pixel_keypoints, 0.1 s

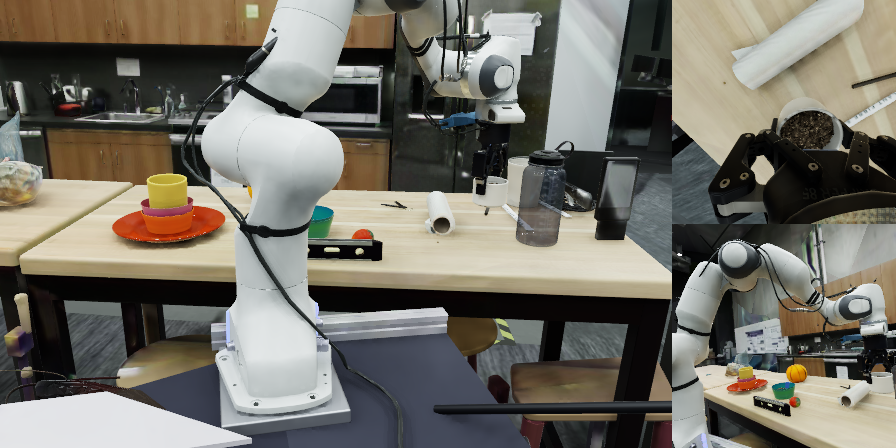R 357 -81 1317, -1 95 32, 61 -25 75, 80. Camera 443, 0 -95 -32

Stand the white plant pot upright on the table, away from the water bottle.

R654374502645453514655446490
